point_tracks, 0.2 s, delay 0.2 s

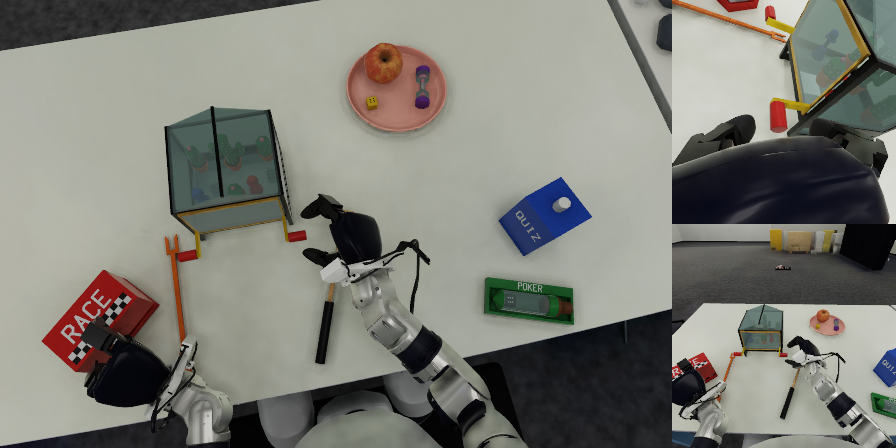R -45 15 703, -84 0 54, -8 -99 -13, 48, tips -21 55 132, -23 111 126, -47 35 52. L -343 167 660, -61 -41 67, -37 -60 -71, 48, tips 22 56 133, 20 109 132, 49 36 55. Camera 755, 0 -30 -95
0: (373.7, 234.2, 0.638)
1: (310.4, 253.5, 0.708)
2: (306.6, 212.5, 0.699)
3: (-0.021, 0.055, 0.132)
4: (-0.023, 0.111, 0.126)
5: (-0.047, 0.035, 0.052)
10: (136.0, 384.6, 0.579)
11: (95.5, 322.9, 0.636)
12: (128.3, 341.7, 0.684)
13: (0.022, 0.056, 0.133)
14: (0.020, 0.109, 0.132)
15: (0.049, 0.036, 0.055)

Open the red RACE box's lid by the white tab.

0: (360.5, 235.2, 0.652)
1: (300.1, 253.3, 0.722)
2: (296.2, 215.4, 0.714)
3: (-0.021, 0.054, 0.132)
4: (-0.024, 0.111, 0.126)
10: (95.7, 368.7, 0.534)
11: (64.5, 308.1, 0.603)
12: (100.7, 330.1, 0.644)
13: (0.022, 0.055, 0.134)
14: (0.021, 0.109, 0.132)
